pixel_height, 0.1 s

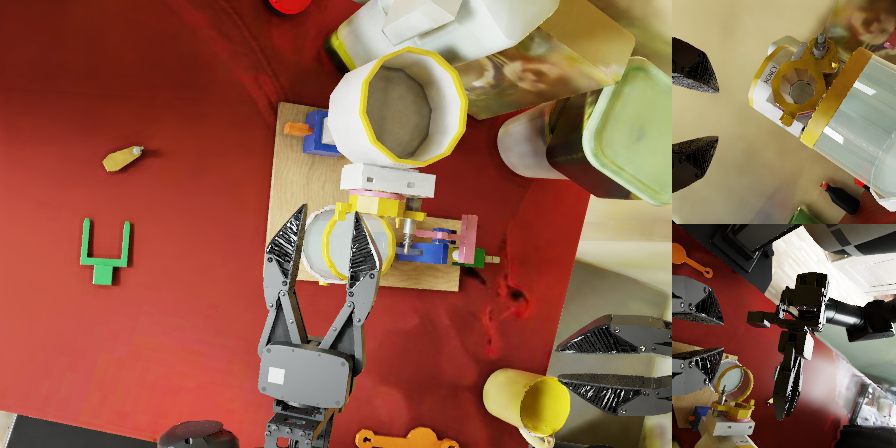R 427 524 -114, -68 73 -6, -19 -10 98, 23. L 234 611 13, 9 -13 99, -84 52 15, 43. Camera 868, 37 93 1, 93 -37 0

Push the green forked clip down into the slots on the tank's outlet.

R571364344500500500501 L277198249511500522501
